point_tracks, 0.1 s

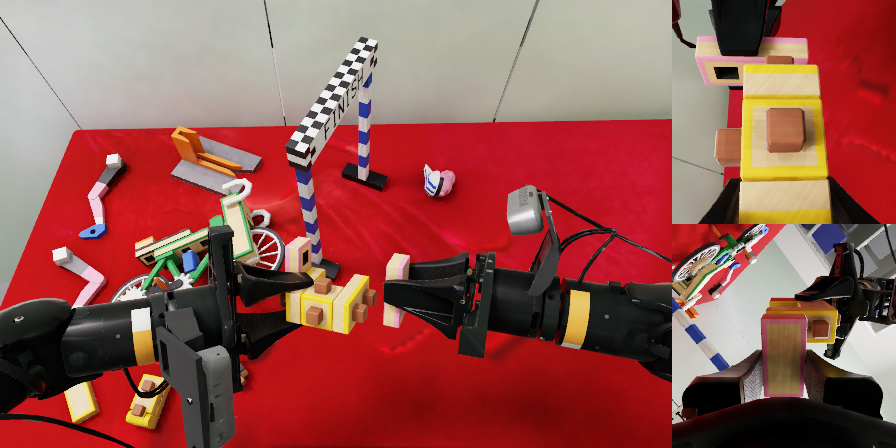R 64 57 447, -94 -11 32, -34 30 -89, 31. L -37 74 460, 91 -12 40, -2 95 32, 31. Camera 693, -4 -52 -85
0: (538.9, 304.8, 0.409)
1: (408.4, 272.8, 0.470)
2: (396.8, 295.1, 0.425)
10: (169.7, 325.1, 0.411)
11: (298.7, 322.5, 0.468)
12: (298.2, 275.9, 0.452)

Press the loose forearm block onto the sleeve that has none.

0: (539.0, 304.8, 0.409)
1: (405.2, 279.0, 0.456)
2: (400.7, 287.7, 0.438)
10: (170.7, 325.4, 0.413)
11: (298.9, 309.5, 0.465)
12: (298.8, 291.2, 0.459)
